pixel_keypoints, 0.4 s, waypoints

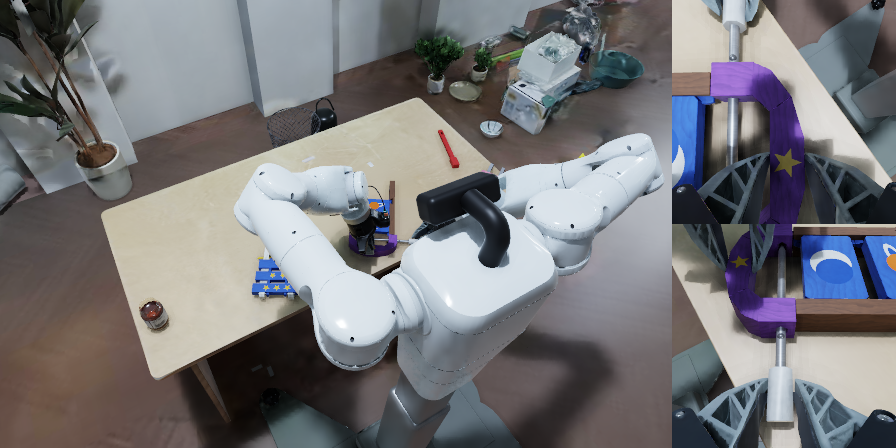R 232 48 1338, -66 42 62, 8 -78 62, 17. L 101 69 1317, 31 61 73, -8 78 -62, 23. Camera 1099, 0 -62 -78

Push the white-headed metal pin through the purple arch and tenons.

R611499500577529504577520497 L524498500535541505536532495
